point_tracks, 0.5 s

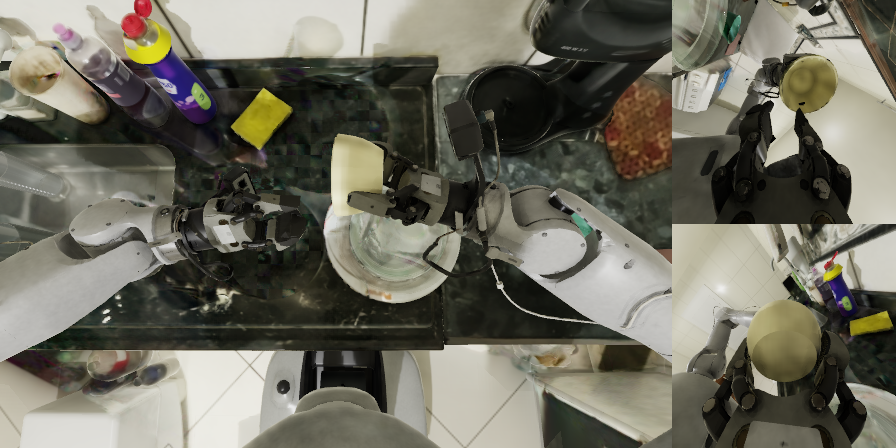R 24 -61 435, -96 -27 -4, 15 -64 75, 89. L -55 -15 464, 99 -16 -4, -14 -73 -66, 26. Camera 857, -3 -17 -99
0: (445.2, 201.7, 0.439)
1: (349.6, 201.3, 0.394)
2: (359.0, 154.6, 0.476)
10: (208.3, 227.1, 0.469)
11: (291.0, 199.8, 0.449)
12: (298.6, 225.7, 0.479)

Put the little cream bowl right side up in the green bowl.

0: (439.1, 200.4, 0.443)
1: (348.8, 187.7, 0.403)
2: (352.2, 158.7, 0.454)
10: (213.6, 225.0, 0.477)
11: (292.7, 195.9, 0.449)
12: (302.3, 223.6, 0.480)
